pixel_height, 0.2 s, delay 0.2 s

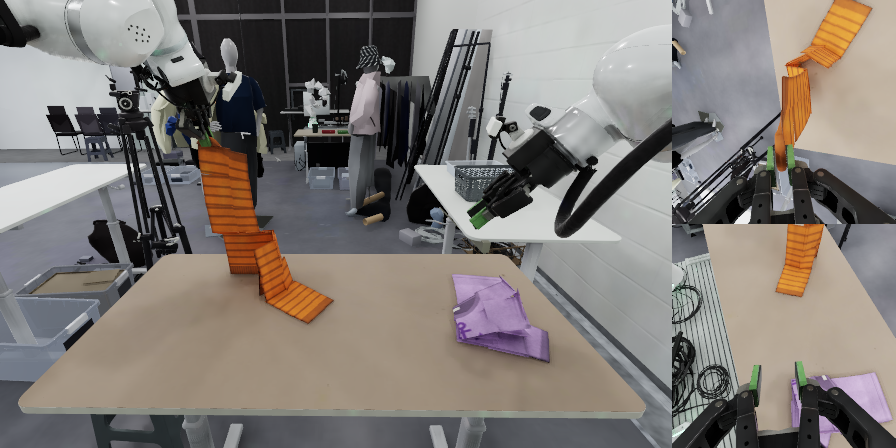R 260 236 566, -63 76 16, 27 2 96, 37. L -299 119 769, 4 87 49, -9 49 -87, 12. Camera 563, 0 40 92, 100 1 0

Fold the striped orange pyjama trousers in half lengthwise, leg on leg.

R476217327500500500499 L203183360508500495489
